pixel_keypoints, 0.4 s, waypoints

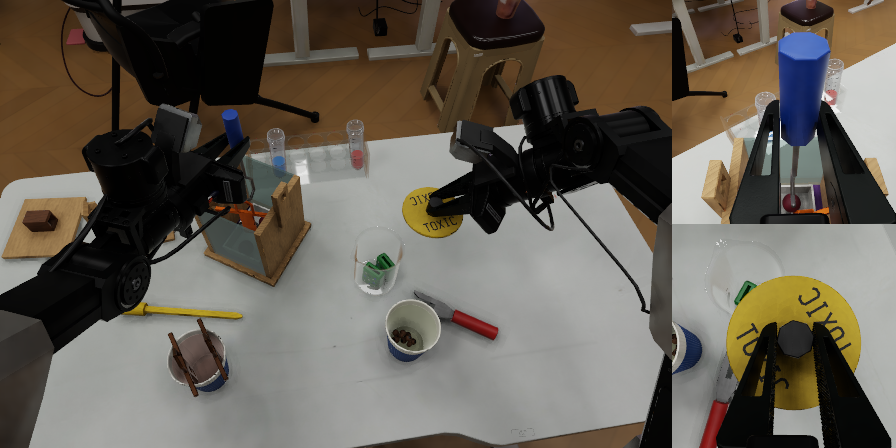R 143 -29 633, -73 24 64, 21 -81 55, 21. L -134 -110 601, 43 -67 61, 90 36 -25, 20. Camera 688, 0 -55 -84

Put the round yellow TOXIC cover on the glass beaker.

R640452517563507518564490500 L344456497408376502395369494
